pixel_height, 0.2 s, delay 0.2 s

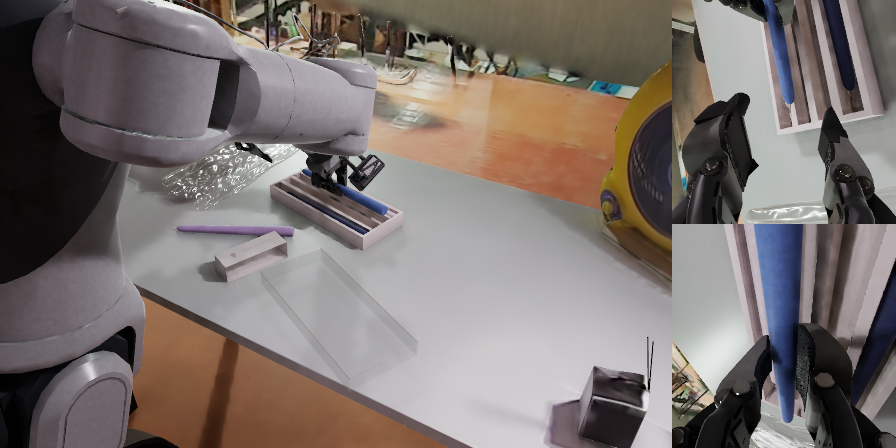R 4 611 1008, 30 91 30, -64 42 -64, 17. L -132 553 1076, 80 53 -30, -60 69 -40, 44. Camera 665, 0 57 82, 100 0 0

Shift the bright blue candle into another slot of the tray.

R339190049500500500511 L276149112500500500501
